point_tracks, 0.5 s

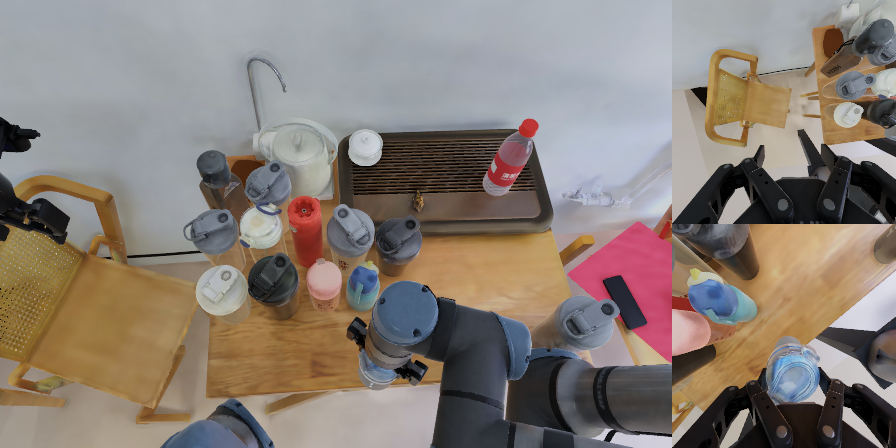R 82 245 841, -1 45 89, 80 53 -26, 77. L -458 20 709, -1 45 89, 100 6 -2, 87. Camera 997, 0 -45 -89
0: (388.8, 344.8, 0.734)
1: (359.6, 343.4, 0.853)
2: (404.3, 376.3, 0.828)
10: (-17.6, 197.7, 0.602)
11: (69.8, 239.5, 0.708)
12: (0.8, 235.0, 0.711)

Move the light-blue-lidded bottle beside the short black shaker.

0: (389.8, 342.7, 0.720)
1: (369.7, 348.3, 0.834)
2: (396.5, 367.8, 0.819)
10: (-17.4, 197.7, 0.602)
11: (70.2, 239.4, 0.708)
12: (0.8, 235.0, 0.711)
